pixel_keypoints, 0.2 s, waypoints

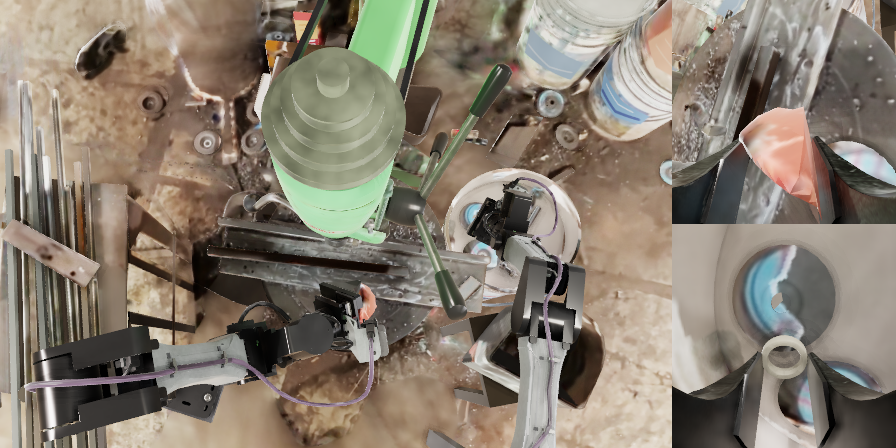R 361 12 1298, -1 -26 96, 90 42 12, 35. L 41 132 908, 79 -29 54, 17 95 26, 49. Camera 965, 0 -26 -96

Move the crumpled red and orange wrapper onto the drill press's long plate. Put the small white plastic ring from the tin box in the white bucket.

R655528500638505502644510498 L487646495547619474546598483
